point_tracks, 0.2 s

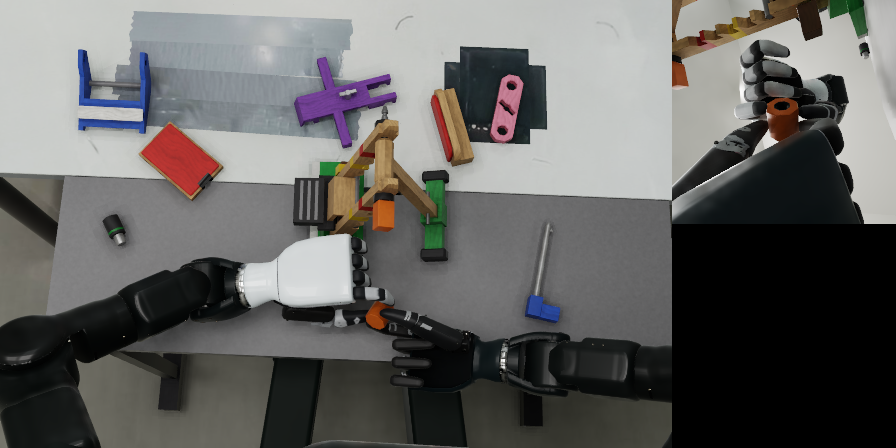R 50 118 1061, -83 -50 -24, -48 43 76, 25, tips -11 72 196, -5 115 195, -15 81 136, -37 91 130, -58 103 126. L 60 106 1073, 80 50 34, 57 -45 -69, 26, tips 18 59 193, 27 138 187, 33 95 136, 54 101 128, 77 112 122. Camera 1140, 0 -26 -96
0: (451.1, 361.8, 1.090)
1: (384.8, 311.5, 1.044)
2: (366.3, 323.7, 1.079)
3: (-0.011, 0.072, 0.196)
4: (-0.005, 0.115, 0.195)
5: (-0.015, 0.081, 0.136)
6: (-0.037, 0.091, 0.130)
7: (-0.058, 0.103, 0.126)
10: (306.8, 261.9, 1.032)
11: (394.1, 300.2, 1.057)
12: (372.4, 313.9, 1.088)
13: (0.018, 0.059, 0.193)
14: (0.027, 0.138, 0.187)
15: (0.033, 0.095, 0.136)
16: (0.054, 0.101, 0.128)
17: (0.077, 0.112, 0.122)

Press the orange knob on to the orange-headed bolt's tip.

0: (450.9, 361.8, 1.091)
1: (379.6, 314.9, 1.054)
2: (371.3, 320.3, 1.069)
10: (306.7, 261.9, 1.032)
11: (395.2, 299.5, 1.056)
12: (371.5, 314.5, 1.090)
